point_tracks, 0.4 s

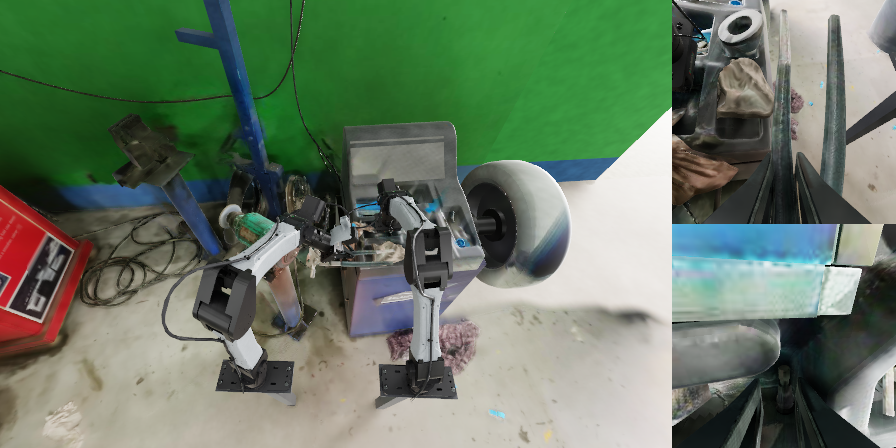R 201 18 1014, 15 36 92, 99 -13 -11, 25. L 43 88 816, 79 38 49, 1 78 -63, 17. Camera 1676, 0 -62 -79
0: (390.2, 216.6, 0.903)
1: (382.9, 229.5, 1.016)
2: (394.9, 228.0, 1.011)
10: (318.1, 238.9, 0.757)
11: (350.4, 257.9, 0.804)
12: (349.9, 247.8, 0.827)

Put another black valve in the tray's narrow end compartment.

0: (390.2, 218.3, 0.910)
1: (383.0, 231.5, 1.022)
2: (394.9, 230.0, 1.017)
10: (318.1, 238.9, 0.757)
11: (350.3, 255.7, 0.809)
12: (350.0, 249.9, 0.822)
